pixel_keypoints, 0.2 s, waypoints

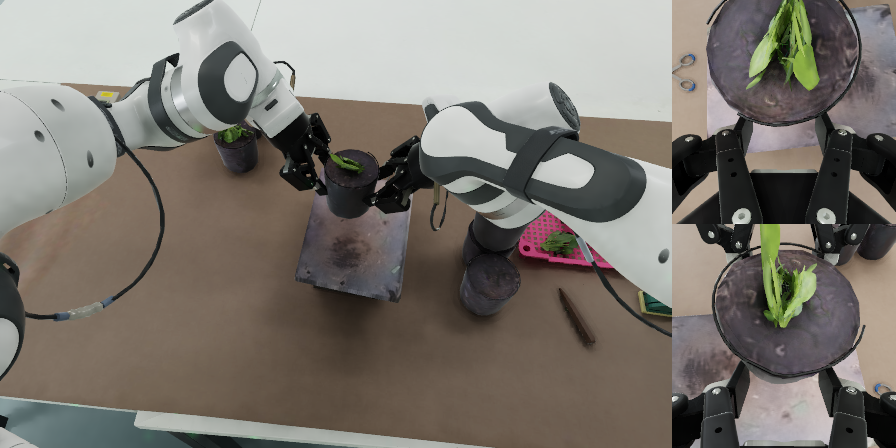R 65 -63 837, -62 23 75, 30 -81 50, 56. L -16 -81 853, 49 59 64, -27 80 -53, 56. Camera 864, -1 -55 -84

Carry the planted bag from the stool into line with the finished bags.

R552392501496456495510404500 L442349486473449487487397490
